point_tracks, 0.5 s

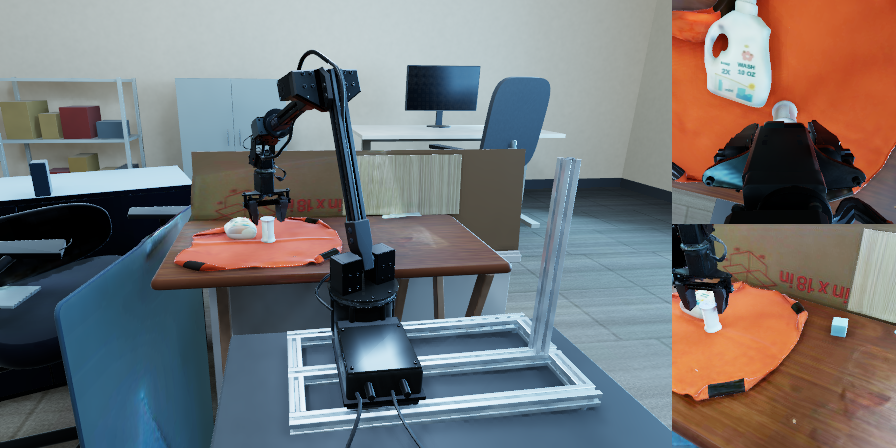R -138 -13 914, 0 96 28, 89 -13 43, 46. Camera 316, 1 -95 -30
0: (265.2, 158.3, 0.880)
1: (252.0, 219.7, 0.900)
2: (283.2, 215.8, 0.928)

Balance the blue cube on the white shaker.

0: (287.6, 116.7, 0.886)
1: (272.0, 178.4, 0.907)
2: (304.7, 175.9, 0.936)
